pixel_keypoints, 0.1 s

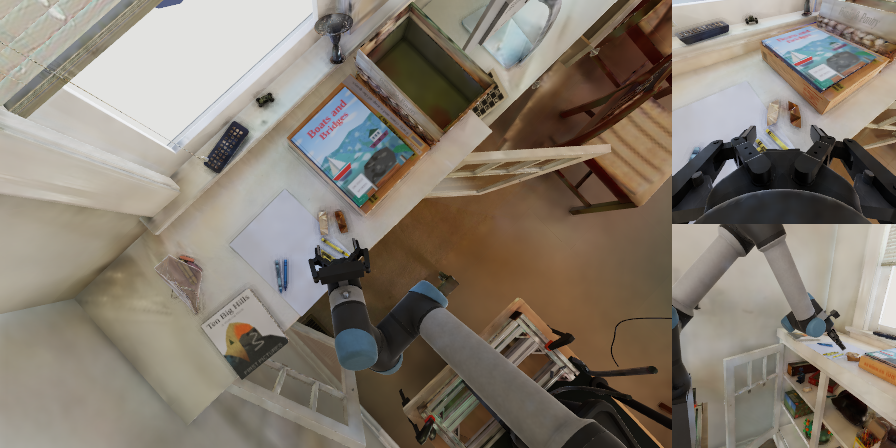R 1 55 776, -13 -65 75, 98 -19 1, 85. Camera 1227, 0 -6 -100

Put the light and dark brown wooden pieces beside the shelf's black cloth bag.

R505572517479526516520514516
